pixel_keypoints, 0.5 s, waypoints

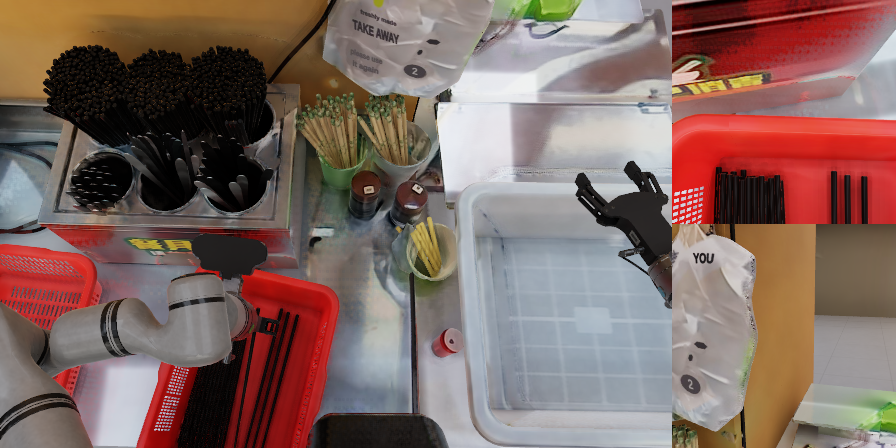R 374 -63 702, -22 -77 59, 97 -23 7, 66. L -132 164 844, 2 23 97, 98 20 -7, 6. Camera 975, 0 -35 -94

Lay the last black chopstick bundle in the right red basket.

L417647606436641595426638595
